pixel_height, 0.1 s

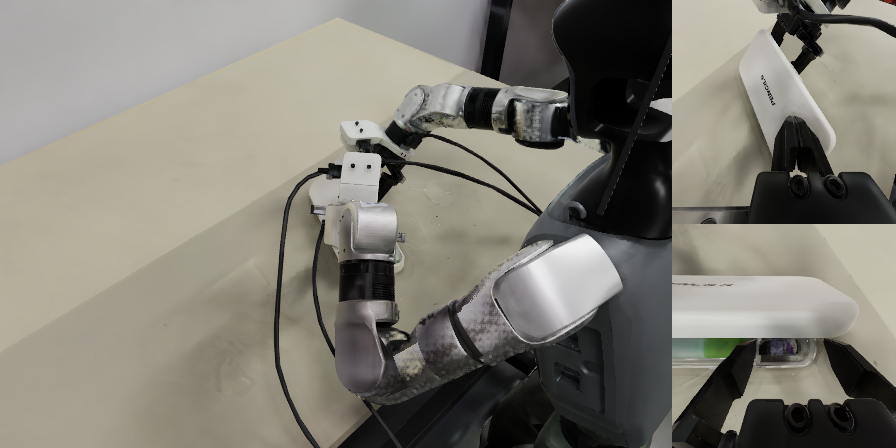R 33 657 839, -59 79 -19, -30 0 95, 71. L 39 599 701, 11 63 77, 99 -1 -14, 0. Camera 677, 0 65 76, 100 0 0

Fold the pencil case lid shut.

R358194018500499499507 L367220079501501500500
